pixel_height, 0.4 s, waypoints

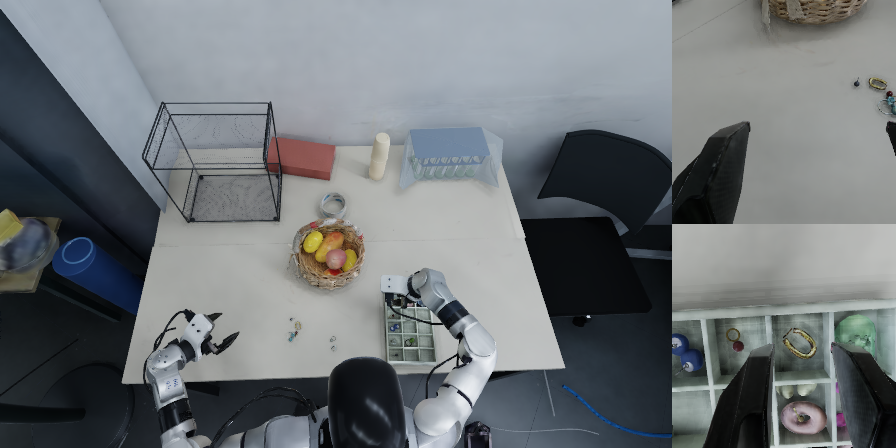R 181 1002 310, -36 93 3, 10 0 99, 26. L -257 912 215, 58 50 64, 74 -1 -67, 63. Camera 1056, 1 88 48, 100 -1 0

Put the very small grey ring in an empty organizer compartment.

R345330051497447516501 L228325144500500500501
